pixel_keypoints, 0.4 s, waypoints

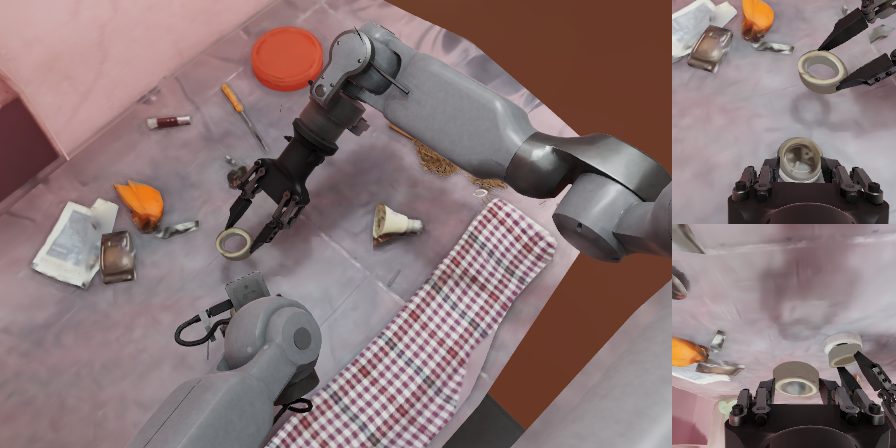R -136 20 985, -60 76 26, 69 65 -33, 49. L -123 128 983, -23 0 97, 88 -42 21, 47. Camera 968, 0 -45 -89

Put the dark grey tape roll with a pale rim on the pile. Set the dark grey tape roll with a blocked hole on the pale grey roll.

R454423500400511492411530506 L425652500423627496406640504
